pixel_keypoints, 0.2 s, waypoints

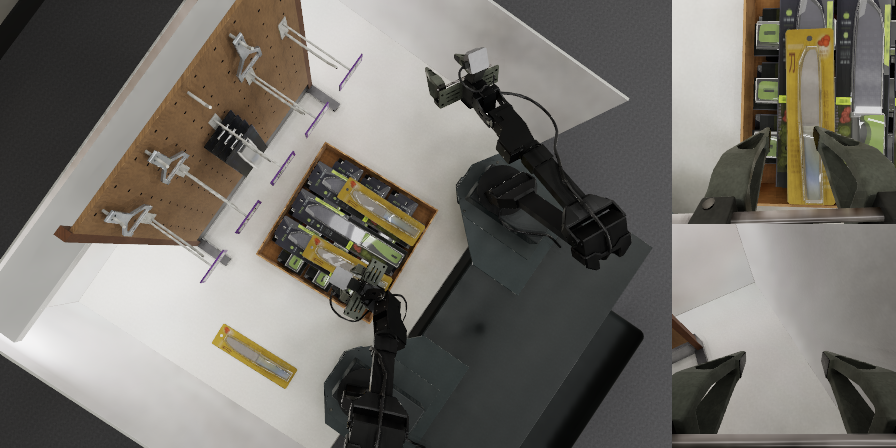R 247 -361 1184, -41 -69 60, 89 -44 12, 69. L 34 145 1306, -38 -14 92, 47 -88 6, 43. Camera 1436, 0 -5 -100

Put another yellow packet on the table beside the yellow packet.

R637307500590276500624253500 L538599503524561502511598502
